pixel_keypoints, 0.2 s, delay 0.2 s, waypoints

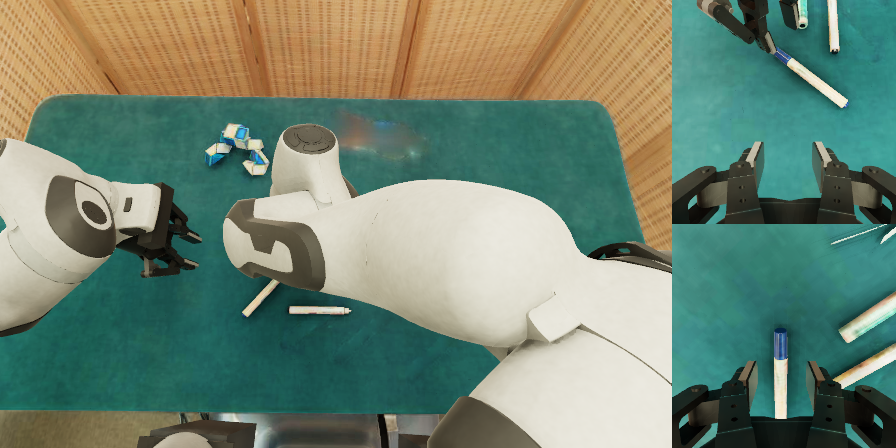R -94 66 819, -18 54 82, 76 61 -23, 38. L -257 47 744, 39 35 85, -1 93 -37, 38. Camera 858, 1 -37 -93

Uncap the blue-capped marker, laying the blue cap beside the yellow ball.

R459507525442542522464569523 L301504501353566499357514502
